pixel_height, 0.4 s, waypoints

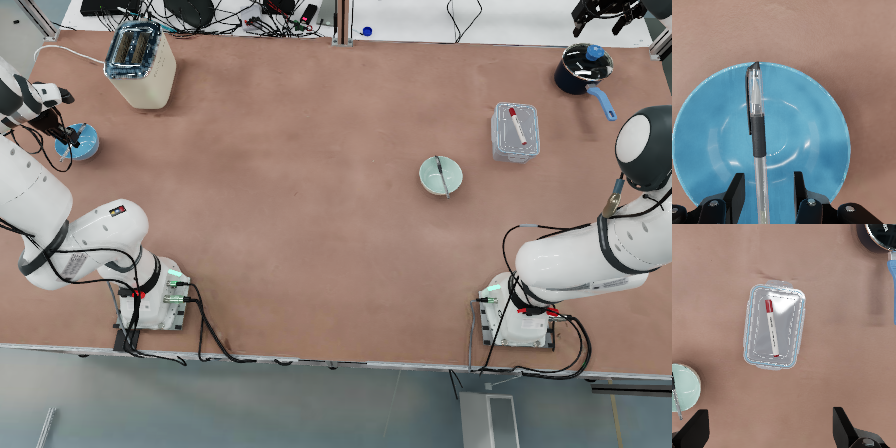R 612 673 760, 3 100 -4, 100 -3 3, 89. L -872 1056 719, 0 100 1, 95 1 -31, 39. Camera 1133, 0 93 38, 100 0 0

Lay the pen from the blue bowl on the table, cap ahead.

L072143066499496500495
